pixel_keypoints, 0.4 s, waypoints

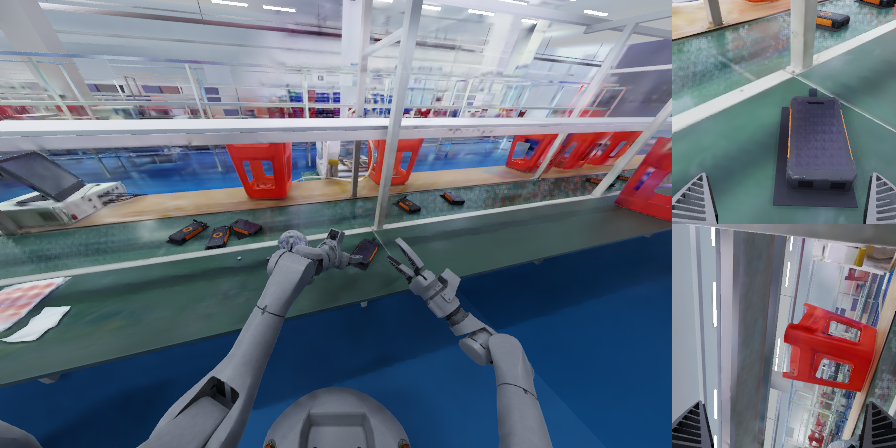R 207 94 670, -56 -68 48, 1 58 81, 119. L 43 120 779, 36 7 93, 89 27 -36, 119. Base. Camera 639, 2 -83 -56

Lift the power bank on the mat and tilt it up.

R583580500563526507553551494 L500547500525551503497536497 B518492479
